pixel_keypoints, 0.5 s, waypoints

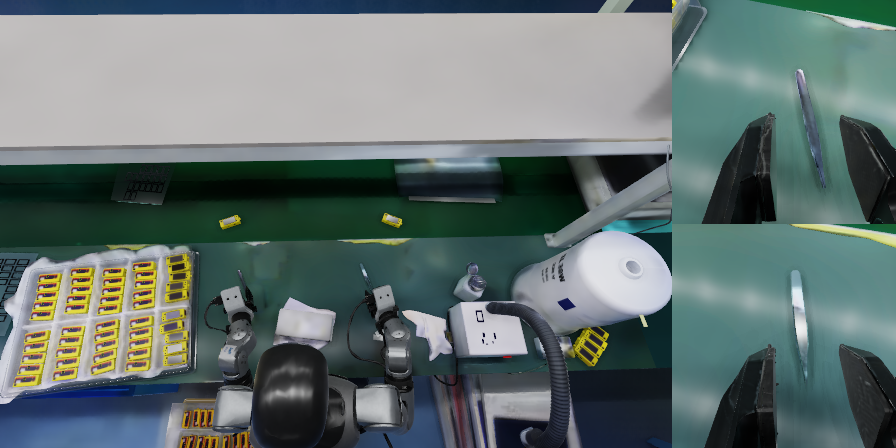R 109 196 986, -26 -50 83, 95 -27 14, 34. L -275 192 969, -27 -53 81, 95 -28 13, 36. Camera 1017, 2 -41 -91

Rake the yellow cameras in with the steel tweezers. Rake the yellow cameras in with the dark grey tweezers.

R549640515526599512540591511 L411647516415598515399606515
